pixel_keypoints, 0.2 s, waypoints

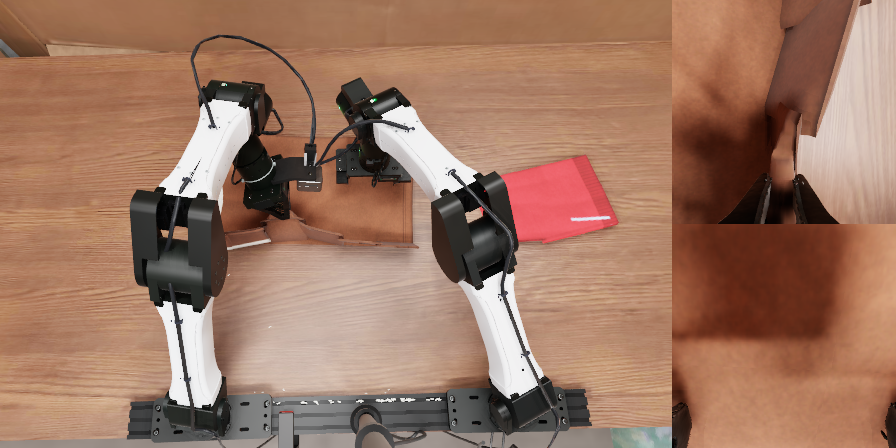R 71 -91 973, 1 32 95, 100 -2 -1, 89. L -94 -22 869, 32 62 71, 5 74 -67, 12. Camera 906, 0 -33 -94

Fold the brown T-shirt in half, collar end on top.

R537398519507441517563439514 L417407509448483510449471501
